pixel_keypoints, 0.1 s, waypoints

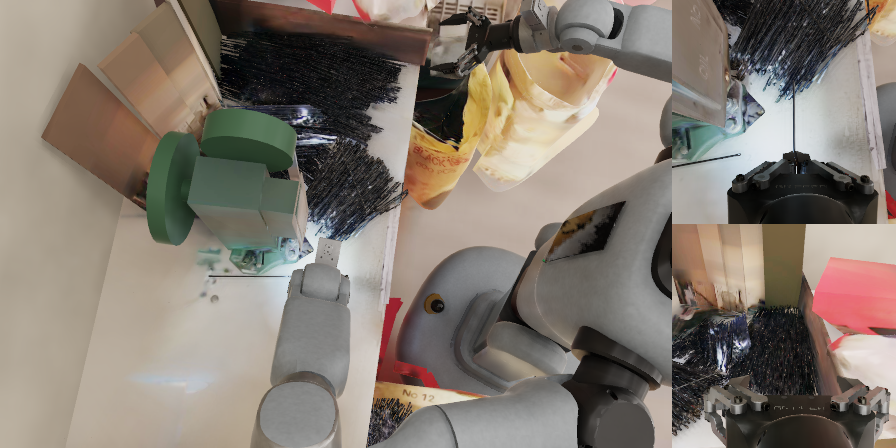R 200 -365 1182, -80 -6 60, 24 -94 23, 102. L -17 111 1211, 3 -1 100, 98 18 -3, 3. Camera 1270, 0 -25 -97

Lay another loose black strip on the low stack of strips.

L509557511512550510505549509
